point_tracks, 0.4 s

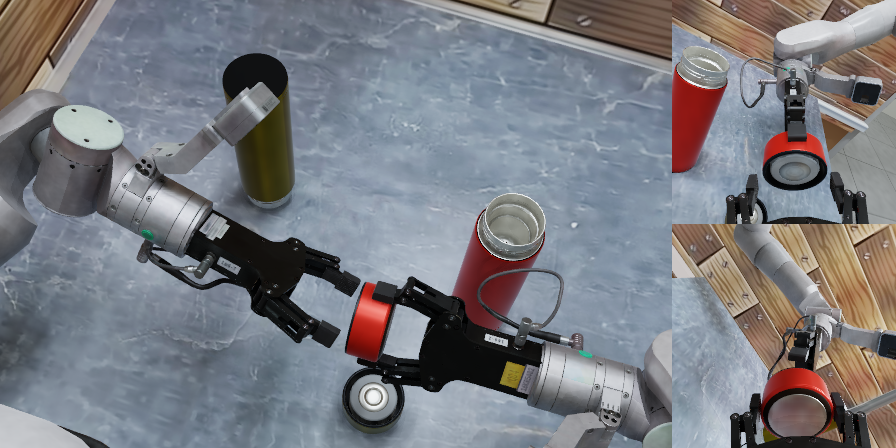R 41 90 705, -95 -26 15, 14 -83 -55, 67. L -2 72 712, 87 49 3, -24 49 -84, 69. Camera 865, 1 -47 -88
0: (518.6, 367.2, 0.688)
1: (374.5, 363.8, 0.729)
2: (391.9, 288.8, 0.682)
10: (213.5, 239.1, 0.708)
11: (320.1, 336.0, 0.675)
12: (344.9, 277.7, 0.750)

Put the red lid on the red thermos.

0: (579.4, 360.8, 0.657)
1: (432.6, 344.0, 0.700)
2: (437.2, 307.4, 0.670)
10: (219.0, 223.0, 0.724)
11: (330.1, 311.5, 0.697)
12: (350.2, 247.3, 0.767)
